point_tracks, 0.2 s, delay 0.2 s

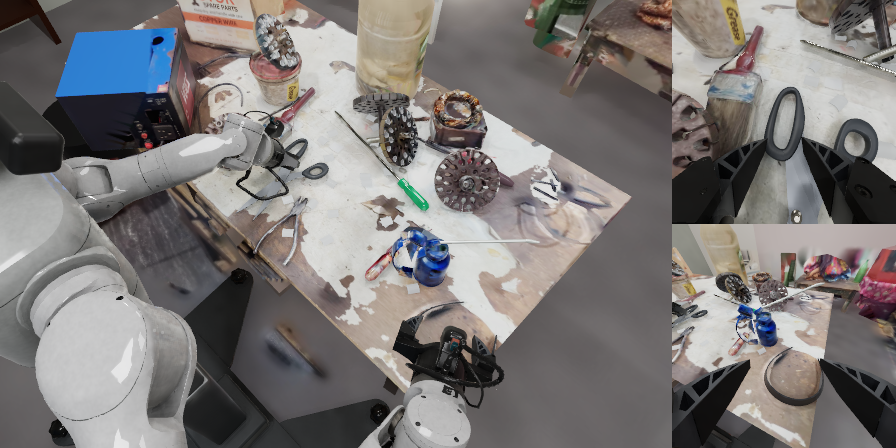R 185 186 780, 31 -35 89, 93 32 -20, 89. L -132 -165 1189, 25 0 97, 90 37 -23, 53. Camera 942, -1 -53 -85
0: (437.7, 380.1, 0.673)
1: (414.8, 322.4, 0.790)
2: (477.7, 346.4, 0.769)
10: (266.3, 152.8, 1.073)
11: (297.1, 164.7, 1.181)
12: (272.4, 155.2, 1.198)

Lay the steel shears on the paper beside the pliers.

10: (267.3, 154.5, 1.081)
11: (294.1, 164.3, 1.191)
12: (277.4, 157.8, 1.203)
